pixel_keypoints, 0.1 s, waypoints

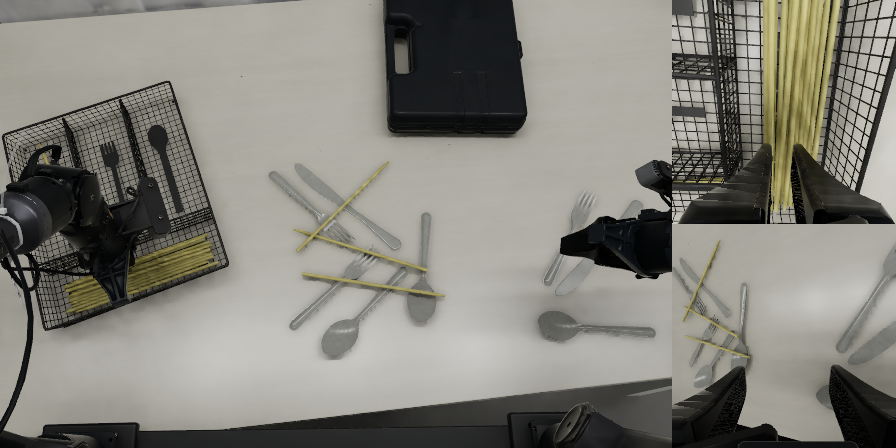R 313 32 750, -51 9 85, 85 22 49, 59. L -295 51 830, -5 37 93, 37 87 -33, 14. Camera 849, 2 -37 -93

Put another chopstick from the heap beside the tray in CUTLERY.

R847530498729527498772548500 L258480458290549465285519463
